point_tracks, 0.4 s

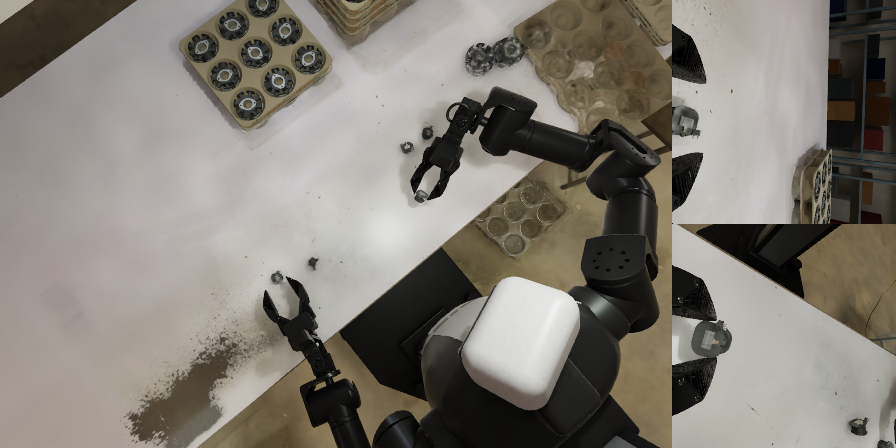R 240 -84 1052, -23 66 71, -87 -46 15, 35. L -168 172 1073, -53 -76 38, 83 -55 6, 64. Camera 1141, 0 -11 -99
0: (441.1, 159.8, 0.966)
1: (431.6, 198.2, 1.048)
2: (413.7, 189.3, 1.056)
10: (297.6, 321.3, 1.028)
11: (289.2, 276.7, 1.076)
12: (264.2, 293.3, 1.071)

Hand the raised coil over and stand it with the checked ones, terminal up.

0: (448.4, 145.4, 0.990)
1: (436.4, 169.0, 1.101)
2: (430.0, 166.2, 1.103)
10: (297.5, 321.4, 1.028)
11: (289.2, 276.7, 1.076)
12: (264.2, 293.3, 1.071)
